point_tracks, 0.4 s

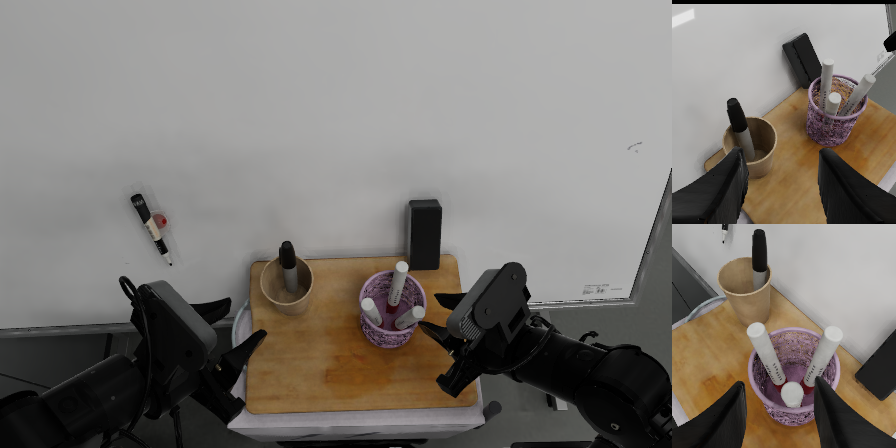R 119 108 626, -58 -18 80, 66 -68 32, 33. L -107 110 571, 56 -34 76, 73 64 -25, 41. Camera 813, -2 -43 -90
0: (524.5, 353.3, 0.531)
1: (423.5, 332.4, 0.618)
2: (450.3, 299.2, 0.635)
10: (144.7, 390.1, 0.481)
11: (256.7, 345.5, 0.564)
12: (218.1, 306.5, 0.579)

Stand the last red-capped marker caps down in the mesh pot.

0: (548.8, 349.5, 0.487)
1: (442.3, 332.1, 0.582)
2: (471.5, 297.3, 0.598)
10: (144.8, 390.2, 0.481)
11: (257.0, 345.9, 0.564)
12: (217.9, 306.4, 0.579)
